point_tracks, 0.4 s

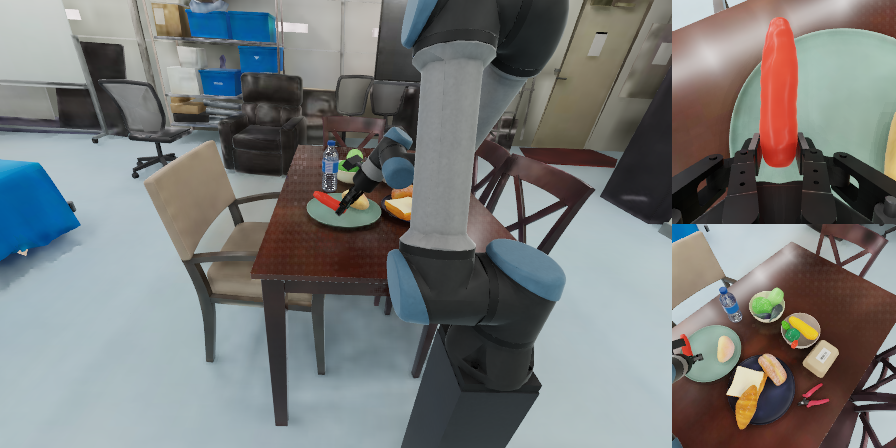R 22 -50 1001, -54 65 53, 41 -35 84, 29. Camera 502, 5 -87 -49
0: (364.3, 182.0, 0.937)
1: (339.7, 211.1, 0.980)
2: (345.6, 206.4, 1.022)

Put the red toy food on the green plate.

0: (363.2, 188.4, 0.948)
1: (340.8, 215.4, 1.003)
2: (343.1, 213.4, 1.020)
